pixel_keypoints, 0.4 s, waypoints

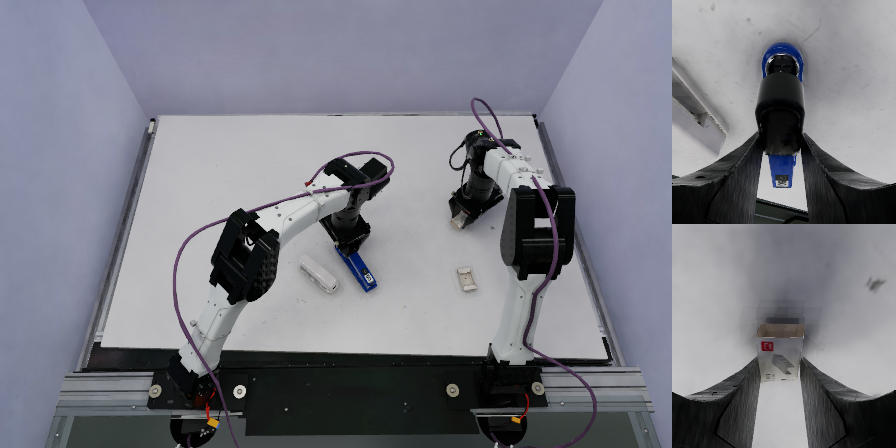R 318 -14 1081, 13 44 89, 62 66 -42, 33. L 30 55 1009, -7 41 91, 85 -45 27, 30. Camera 951, -1 -51 -86

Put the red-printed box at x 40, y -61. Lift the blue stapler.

R631456502617484500630500504 L518503500519529499506540501
